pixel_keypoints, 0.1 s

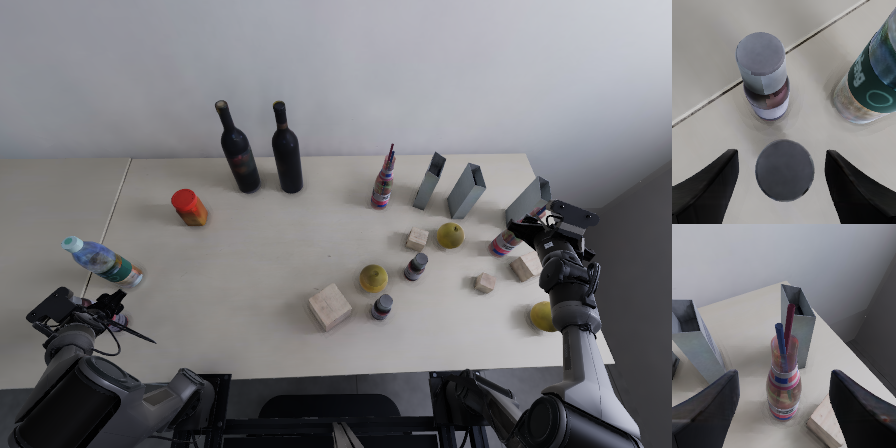R 465 4 708, 36 -40 84, 90 40 -20, 64. L -561 217 741, -48 11 87, 57 -71 41, 64. Camera 861, 2 -48 -88

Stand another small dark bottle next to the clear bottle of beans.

R717540500686490501727515499 L251650497279613499245661495
